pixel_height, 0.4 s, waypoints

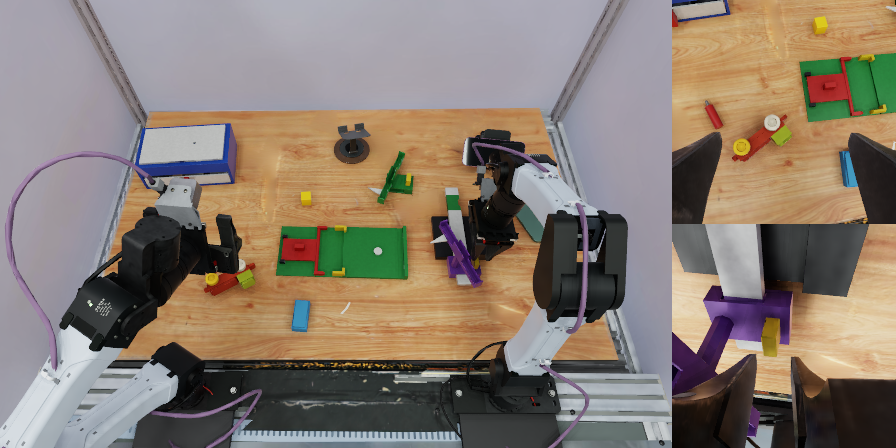R 288 882 464, -13 99 1, 99 13 -2, 24. L -231 700 405, 19 46 87, 98 -7 -17, 90. Camera 958, -2 85 52, 100 2 0

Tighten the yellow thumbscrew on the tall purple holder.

R477259059498498503500 L212238257500500500500
